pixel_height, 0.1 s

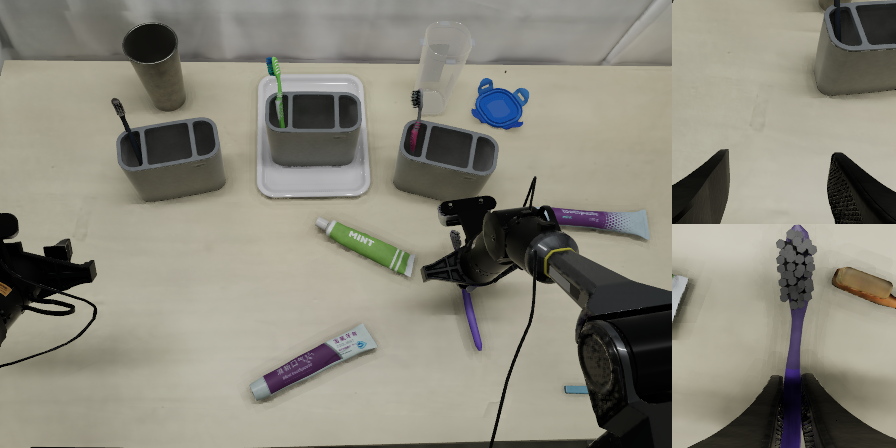R 239 837 308, -2 99 10, 99 0 17, 9. L -333 683 276, -6 69 72, 100 0 8, 50. Camera 879, 4 90 42, 100 -5 0

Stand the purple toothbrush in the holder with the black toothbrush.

R431235081523491507491 L042251194499500500501
